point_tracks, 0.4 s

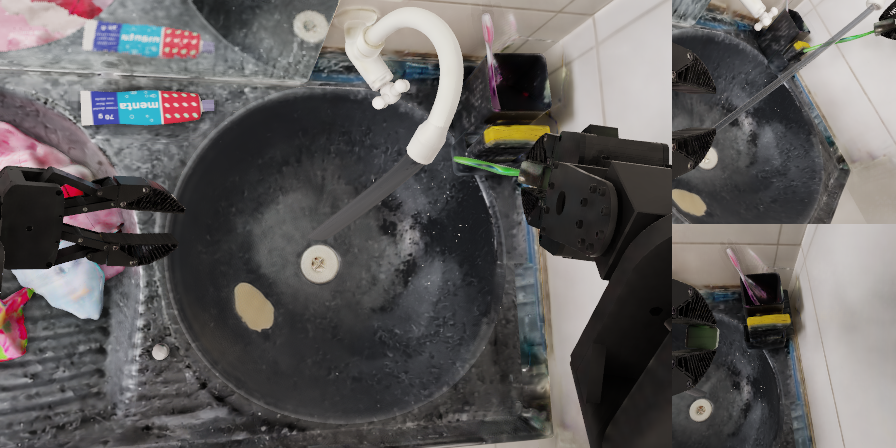R 180 -41 505, 6 -18 98, -13 97 19, 21. L -176 -1 601, 79 4 61, -26 93 27, 31. Camera 726, 20 -13 -97
0: (594.0, 195.2, 0.387)
1: (546.6, 153.7, 0.501)
2: (537.7, 199.7, 0.508)
10: (39.4, 217.9, 0.528)
11: (162.5, 245.9, 0.608)
12: (171.2, 200.5, 0.594)

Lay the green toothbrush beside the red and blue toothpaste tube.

0: (549.7, 216.6, 0.392)
1: (497.5, 197.4, 0.511)
2: (489.0, 218.5, 0.512)
10: (39.6, 218.3, 0.529)
11: (162.7, 245.6, 0.608)
12: (171.2, 201.4, 0.595)
